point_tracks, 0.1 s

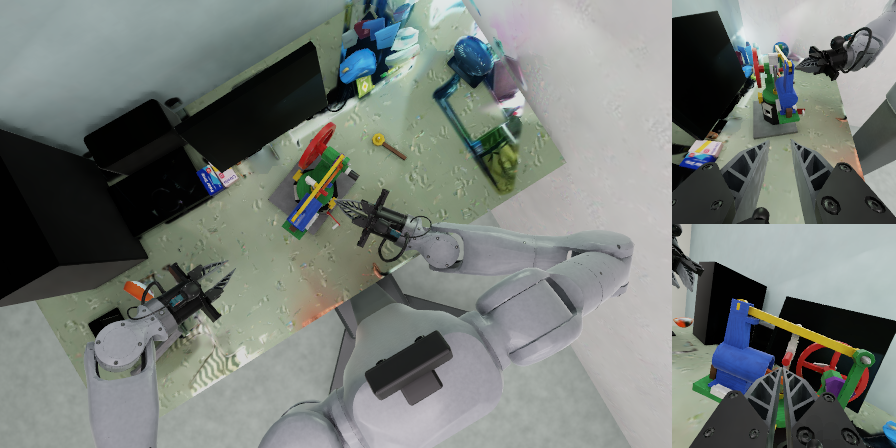R 7 -49 953, -91 -42 2, 41 -89 -20, 0. L -233 96 901, 61 -52 60, 67 74 -4, 22. Camera 1154, 0 -4 -100
0: (387.0, 224.7, 0.951)
1: (337.1, 206.3, 0.955)
2: (340.7, 198.4, 0.951)
10: (181.3, 304.0, 0.829)
11: (234.1, 275.8, 0.901)
12: (221.3, 261.3, 0.902)

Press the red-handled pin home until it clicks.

0: (385.4, 223.8, 0.952)
1: (335.6, 205.4, 0.957)
2: (339.2, 197.5, 0.953)
10: (181.3, 304.0, 0.829)
11: (234.1, 275.8, 0.901)
12: (221.2, 261.3, 0.902)
